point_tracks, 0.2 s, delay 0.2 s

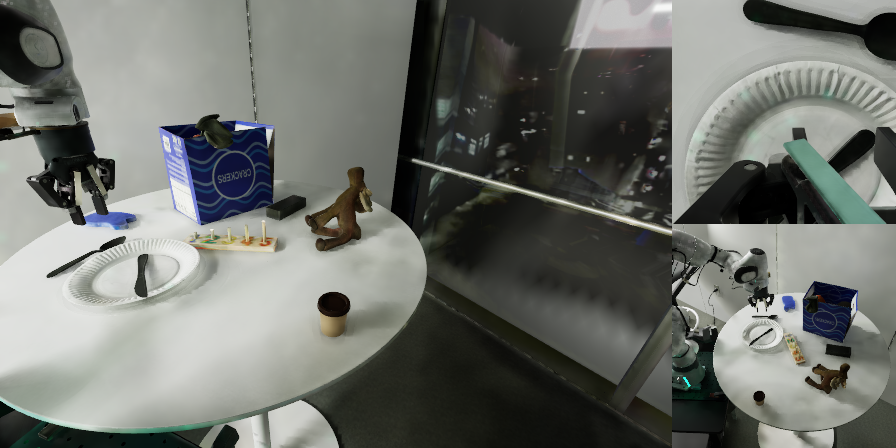R -461 -19 577, -4 90 44, 22 -42 88, 42. Camera 374, 4 -90 -44
0: (68.1, 149.9, 0.524)
1: (74.2, 220.9, 0.550)
2: (105.0, 207.8, 0.604)

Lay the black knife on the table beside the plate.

0: (95.2, 130.4, 0.484)
1: (94.3, 204.9, 0.519)
2: (136.5, 198.0, 0.554)
